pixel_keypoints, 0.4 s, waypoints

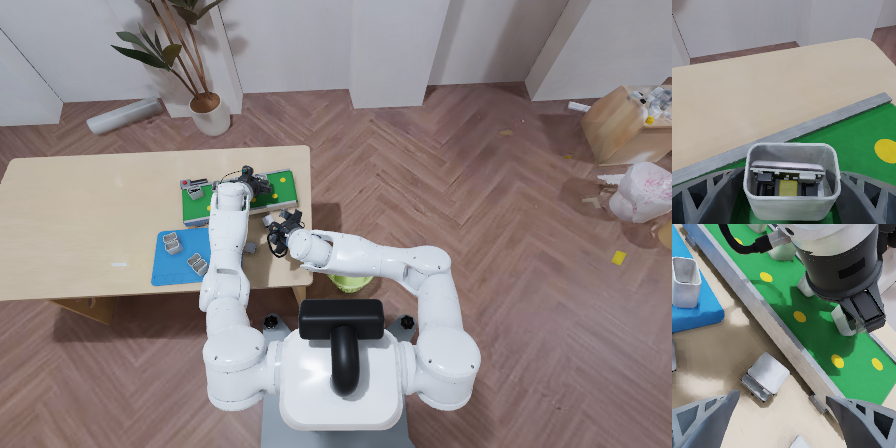R -187 -2 1230, -51 -29 81, 46 -89 -2, 55. L -282 -160 1384, 17 -37 91, 98 19 -11, 50. Camera 1227, -1 -46 -89

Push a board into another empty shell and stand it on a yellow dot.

R455525519432511513456494528 L412449501435439500415433501
